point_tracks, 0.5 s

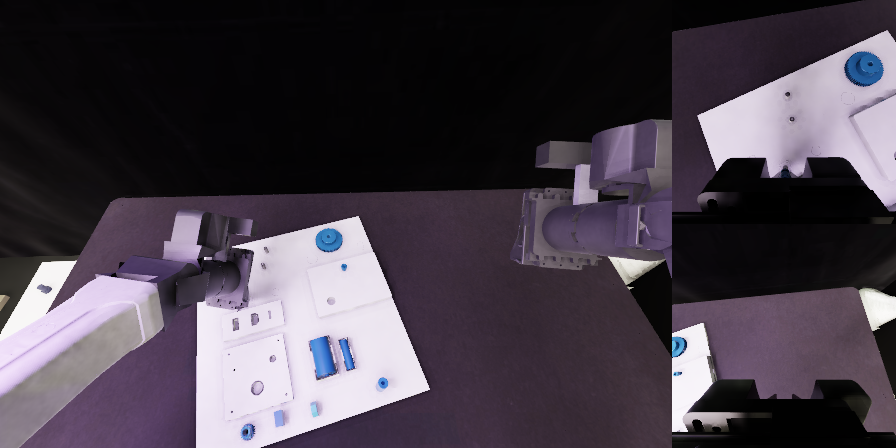R 290 51 442, 9 1 100, 99 7 -9, 21. L -182 143 552, 9 13 99, 99 12 -11, 9. Camera 565, -3 -58 -81
0: (583.1, 267.6, 0.322)
1: (509.2, 255.7, 0.443)
2: (537.3, 257.9, 0.440)
10: (209.1, 307.6, 0.433)
11: (249.4, 299.0, 0.550)
12: (235.0, 296.8, 0.553)

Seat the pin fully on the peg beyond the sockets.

0: (583.1, 267.7, 0.322)
1: (509.3, 255.7, 0.443)
2: (537.1, 257.8, 0.440)
10: (210.7, 305.6, 0.438)
11: (247.8, 299.3, 0.554)
12: (238.1, 297.8, 0.557)
